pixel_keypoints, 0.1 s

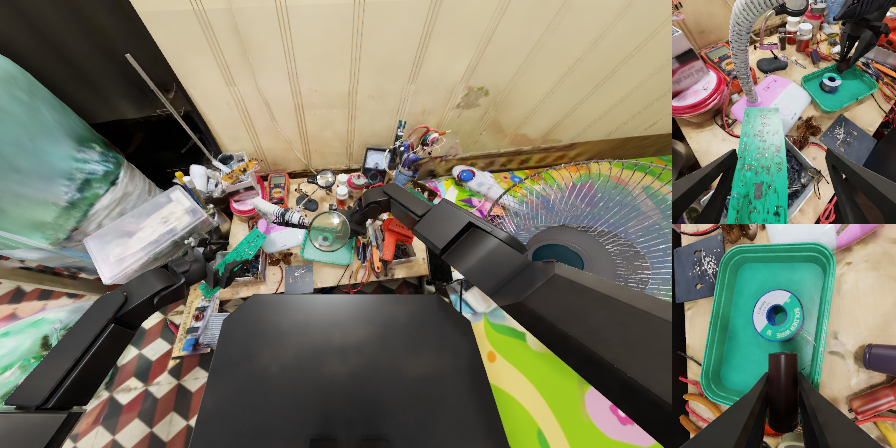R 27 36 668, -47 59 65, 0 -74 67, 26. L -284 82 527, 49 -29 82, 80 52 -29, 85. Base. Camera 646, 0 -50 -87

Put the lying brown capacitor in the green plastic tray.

R525487513507524517506513505 L351576500413560498387527503 B500500500
